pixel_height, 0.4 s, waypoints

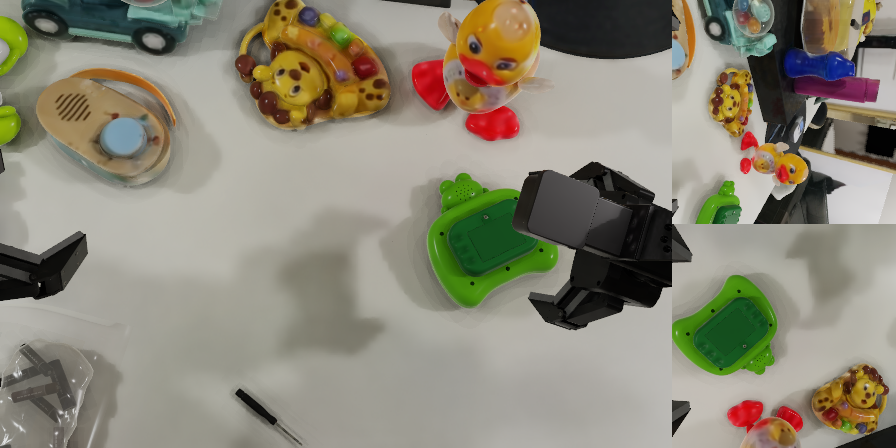R 191 828 236, -36 88 30, 30 -19 93, 95. L -230 764 263, 70 34 63, 70 -16 -69, 107. Camera 954, 0 96 29, 100 0 0

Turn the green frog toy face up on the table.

R536223116489454481493 L054180197505519489500
